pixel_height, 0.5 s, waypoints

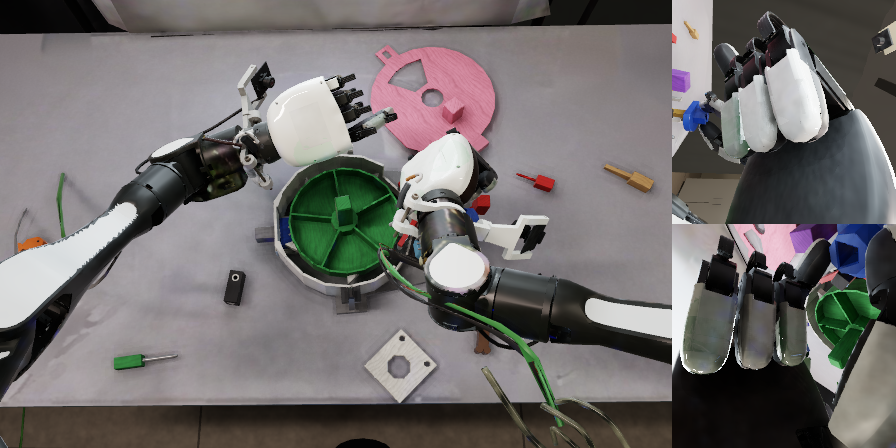R 134 736 268, 9 100 1, 7 0 -100, 24, tips 32 94 72, 37 47 77, 25 72 2, 41 69 -11, 56 66 -23. L 4 720 394, 64 77 6, 77 -64 7, 75, tips 24 -124 76, 30 -27 86, 11 -76 7, 25 -76 -5, 41 -76 -18. Camera 856, -3 94 33, 100 3 0

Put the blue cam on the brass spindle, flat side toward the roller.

R458221100500500500476t500500500i500500500 L358125136500500500505t500500500i500500500
